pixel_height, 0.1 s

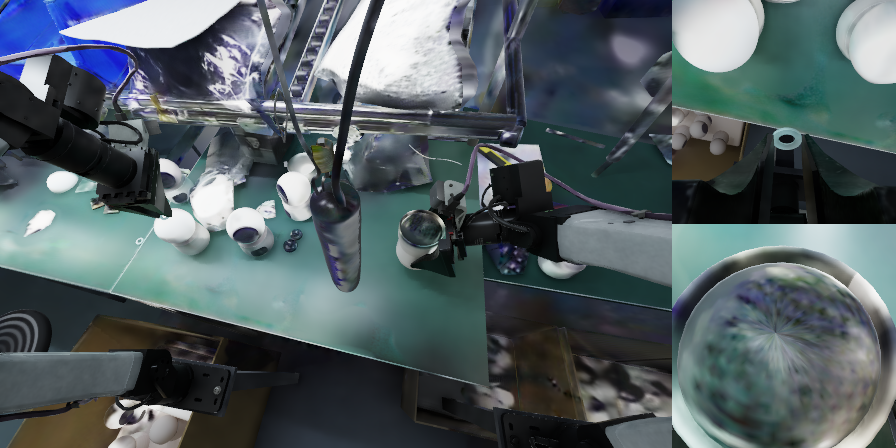R 113 489 230, -91 38 13, 18 7 98, 82. L -372 363 268, -1 96 29, 100 0 3, 19. Camera 695, -9 86 51, 99 11 0

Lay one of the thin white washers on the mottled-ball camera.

R395241214505485504458 L179205334501516499488
